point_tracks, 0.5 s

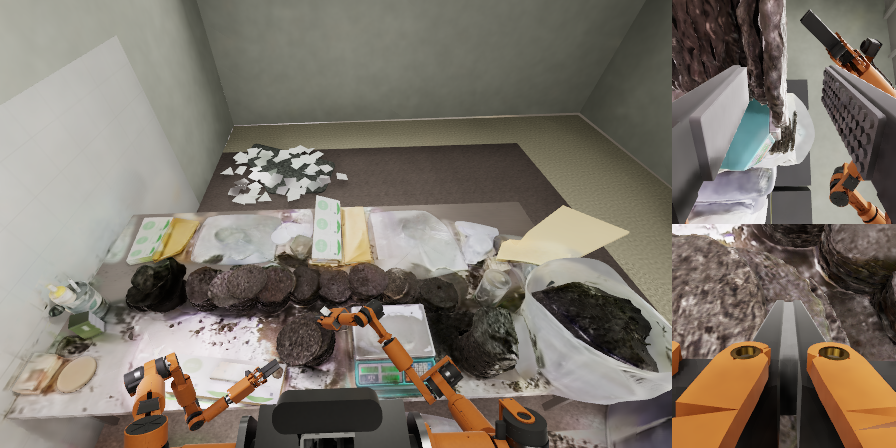R -75 403 1277, -49 24 84, 62 -58 53, 0. L -243 565 1195, 79 -46 39, -4 -68 -73, 41. Camera 1447, -3 -69 -73
0: (331.9, 318.5, 1.177)
1: (317.0, 319.6, 1.272)
2: (320.0, 316.1, 1.283)
10: (248.4, 385.0, 1.148)
11: (274.1, 362.1, 1.173)
12: (276.9, 367.3, 1.218)

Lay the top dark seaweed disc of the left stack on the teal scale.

0: (331.9, 318.5, 1.177)
1: (317.0, 319.7, 1.272)
2: (320.0, 316.2, 1.283)
10: (246.9, 382.0, 1.161)
11: (273.9, 362.0, 1.180)
12: (276.5, 367.3, 1.226)
